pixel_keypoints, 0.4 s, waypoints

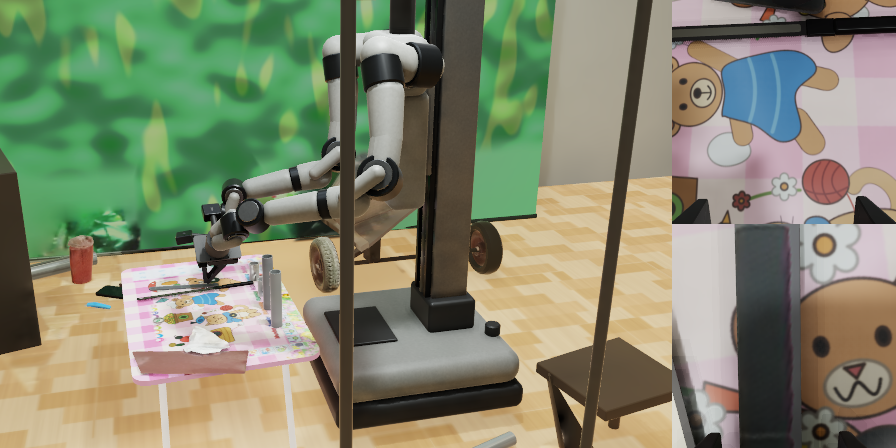R -340 139 2041, -32 90 28, -14 -33 93, 32. L -290 90 1835, -22 42 88, 95 -11 29, 45. Base. Camera 857, 0 -94 -34

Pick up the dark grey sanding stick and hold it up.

R385525502372592499373579503 L384526500392554499367558501
